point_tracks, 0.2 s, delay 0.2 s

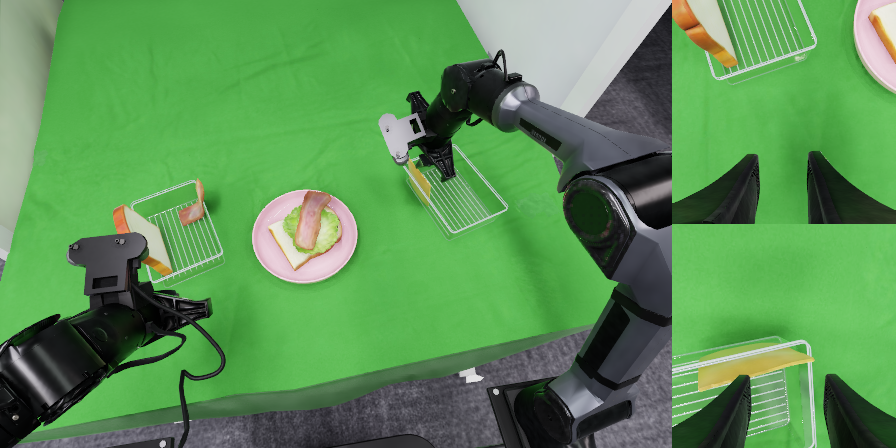R 150 -132 718, -13 25 96, -33 -92 19, 37. L -234 104 509, -9 -2 100, 99 -12 8, 24. Camera 692, 0 -50 -87
0: (441.3, 121.5, 0.602)
1: (421.7, 167.4, 0.712)
2: (410.4, 140.3, 0.723)
10: (116.6, 328.9, 0.389)
11: (177.4, 300.2, 0.511)
12: (143.1, 304.7, 0.507)

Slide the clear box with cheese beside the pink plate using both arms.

0: (452.5, 110.9, 0.646)
1: (434.1, 160.8, 0.749)
2: (421.0, 136.6, 0.765)
10: (116.3, 329.1, 0.389)
11: (177.5, 300.3, 0.511)
12: (142.5, 304.9, 0.507)
